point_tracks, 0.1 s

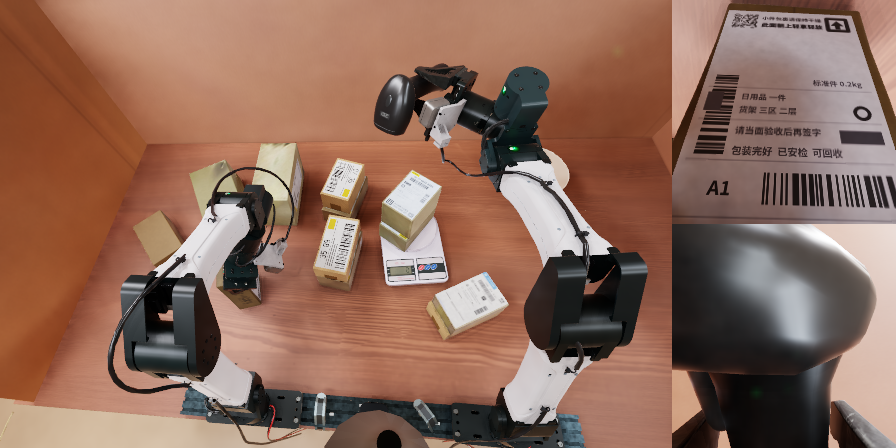R 148 -253 625, -80 -52 30, 13 -64 -76, 55. L -233 115 780, -38 56 73, 21 82 -52, 82. Camera 822, -9 -49 -86
0: (477.2, 113.8, 0.589)
1: (410.7, 104.8, 0.653)
2: (423.3, 66.3, 0.597)
10: (243.5, 247.1, 0.692)
11: (235.5, 294.8, 0.753)
12: (232.9, 254.6, 0.806)

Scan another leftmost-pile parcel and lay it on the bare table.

0: (477.2, 113.9, 0.589)
1: (413.8, 95.3, 0.639)
2: (419.8, 77.1, 0.612)
10: (236.9, 239.3, 0.665)
11: (233.8, 283.0, 0.741)
12: (229.9, 248.4, 0.780)
